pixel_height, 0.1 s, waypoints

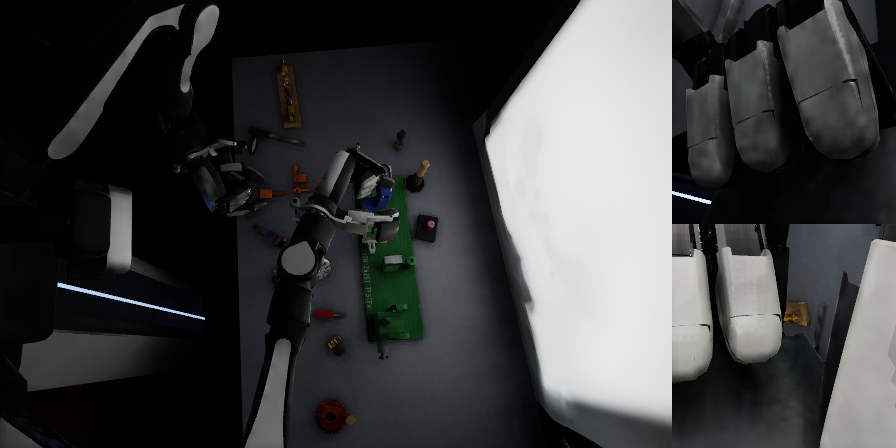R 96 661 253, 69 72 3, 5 0 -100, 39, tips 33 104 70, 35 40 76, 22 72 5, 35 72 -11, 50 70 -24. L -174 835 334, 50 87 4, 11 -1 -99, 35, tips 36 -102 73, 37 -40 74, 19 -71 12, 34 -70 -2, 41 -78 -26. Camera 866, 0 96 29, 100 0 0

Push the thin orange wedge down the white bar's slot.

R389198205500500501506t500500500i500501500 L262193021501500501496t500499500i500501500
